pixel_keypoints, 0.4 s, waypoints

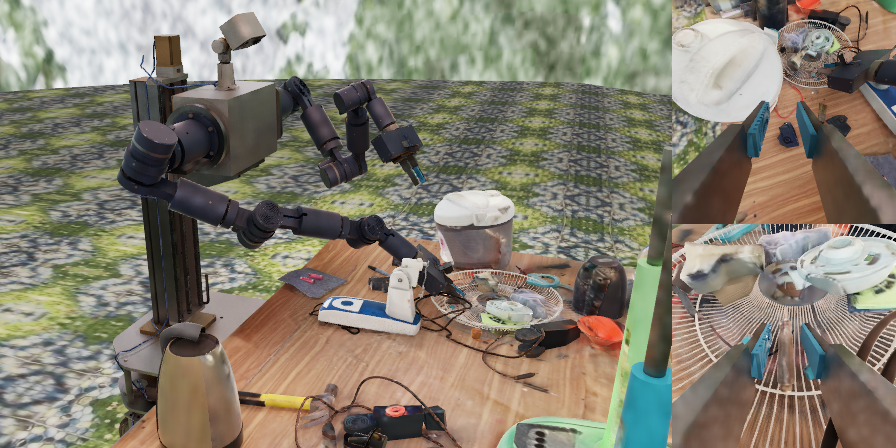R 329 191 1863, 77 60 22, -3 37 -93, 28. L 238 -128 2041, 49 87 -10, -63 27 -73, 26. Camera 846, 0 -94 -34

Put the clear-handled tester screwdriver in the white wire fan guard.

R591566499 L562381500579436501585432498
